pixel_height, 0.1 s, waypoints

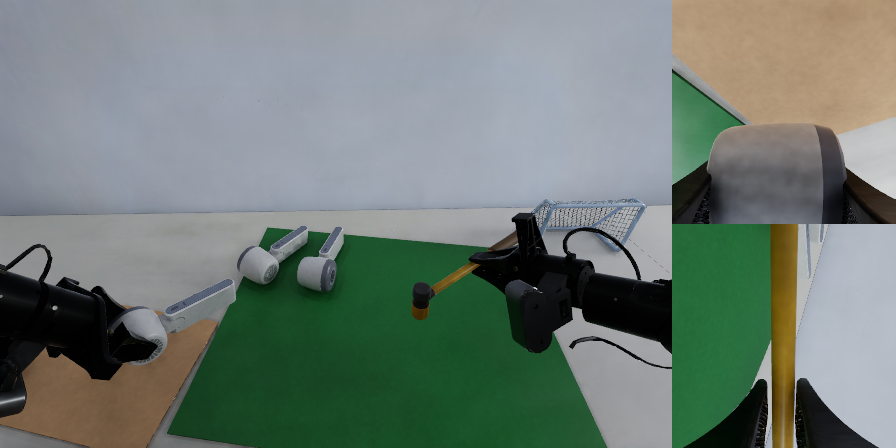R 219 336 365, -55 43 72, -30 -90 31, 13. L -258 383 270, 37 85 38, -71 -1 71, 51. Camera 470, 1 59 81, 100 -2 0

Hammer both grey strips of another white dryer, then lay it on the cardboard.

R487262138502499502487 L098338097500484499494
